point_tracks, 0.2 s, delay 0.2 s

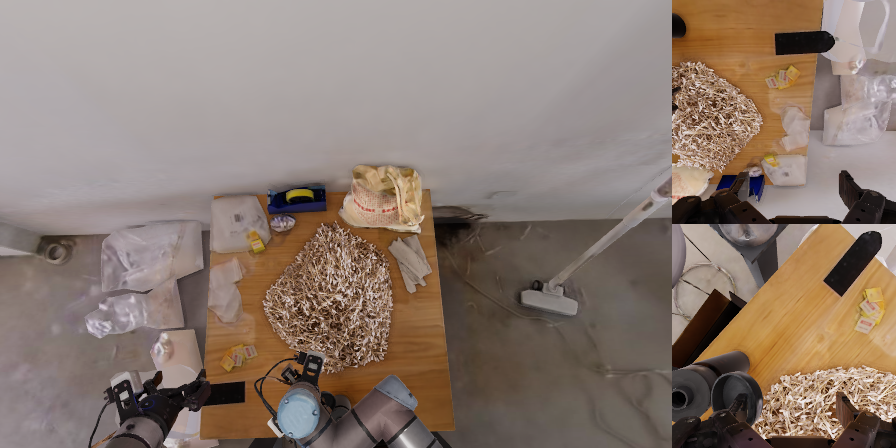R -72 420 985, -1 25 97, -69 -70 17, 87. L -330 321 820, 0 -23 97, -100 3 1, 88. Camera 1280, 0 -25 -97
0: (304.7, 395.6, 0.869)
1: (322.2, 403.1, 0.976)
2: (294.0, 371.0, 0.994)
10: (156.6, 413.0, 0.703)
11: (157.5, 374.1, 0.821)
12: (207.4, 372.8, 0.820)

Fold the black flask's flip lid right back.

0: (305.5, 400.4, 0.838)
1: (323.6, 408.0, 0.944)
2: (294.3, 374.5, 0.963)
